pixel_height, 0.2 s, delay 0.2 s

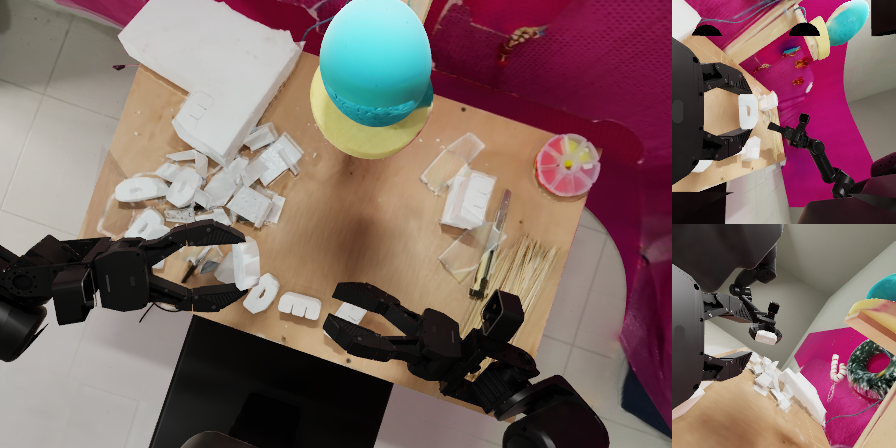R -3 581 -93, -93 -3 36, 19 82 53, 59. L -131 576 -33, 96 28 7, -2 32 -95, 67. Camera 749, 0 100 4, 100 0 0

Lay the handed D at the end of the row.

R330298188487506531499 L266268198508505473489
